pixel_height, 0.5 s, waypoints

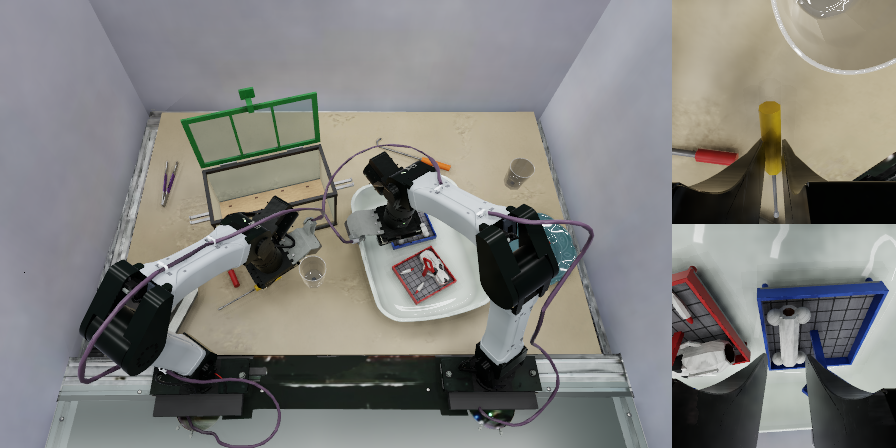R 163 903 467, -3 100 8, -28 -8 96, 31. L -154 923 350, 15 98 11, 53 1 -85, 14. Camera 976, 0 88 47, 100 0 0

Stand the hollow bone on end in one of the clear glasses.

R405235036500499500501 L263275098499500500486
